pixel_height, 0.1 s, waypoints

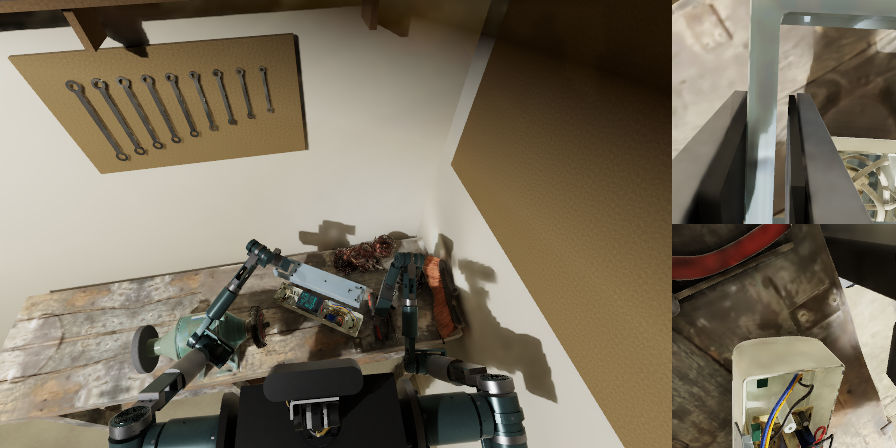R 154 1162 481, -18 94 -30, -29 -34 -89, 80. L -256 1132 684, 13 94 30, 92 0 -39, 9. Camera 1307, -1 78 62, 100 1 0

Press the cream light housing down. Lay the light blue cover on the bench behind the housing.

R376311166497508493501 L280260148501500499491
